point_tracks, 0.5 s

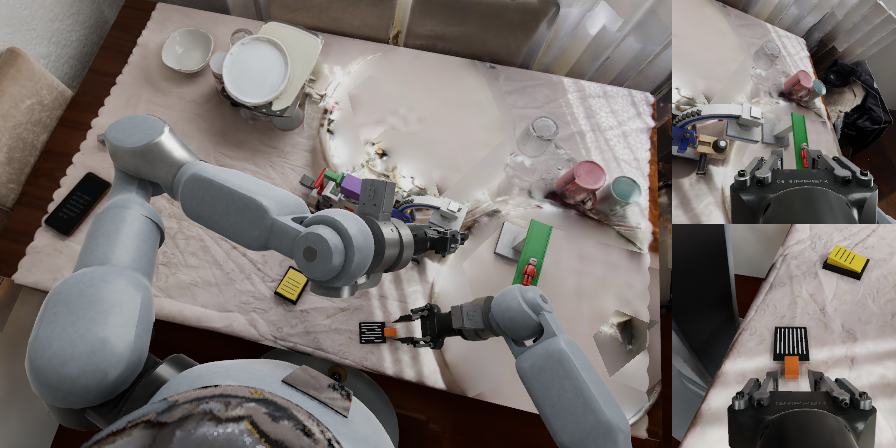R 134 239 972, -65 27 71, -2 -94 34, 34. L 208 18 743, 71 -4 71, 70 15 -70, 28. Camera 1011, 0 -35 -94
0: (440.4, 325.3, 0.887)
1: (397.0, 343.5, 0.962)
2: (395.4, 318.6, 0.981)
10: (417.1, 239.7, 0.658)
11: (470.4, 237.1, 0.726)
12: (445.3, 232.6, 0.760)

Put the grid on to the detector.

0: (438.2, 326.3, 0.890)
1: (394.4, 336.6, 0.971)
2: (393.9, 327.5, 0.978)
10: (417.0, 239.8, 0.658)
11: (470.7, 237.2, 0.726)
12: (445.0, 232.5, 0.760)
